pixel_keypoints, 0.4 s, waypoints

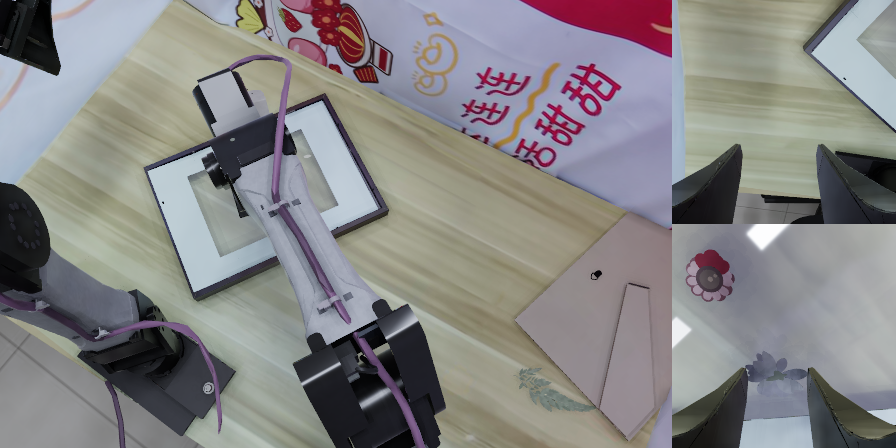R -102 -34 706, -12 0 99, 95 -27 11, 33. L -325 -184 513, 15 -2 99, 92 37 -14, 42. Camera 699, 0 -31 -95

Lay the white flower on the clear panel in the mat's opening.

R424460501423468504436463498 L114173500227261499176231501
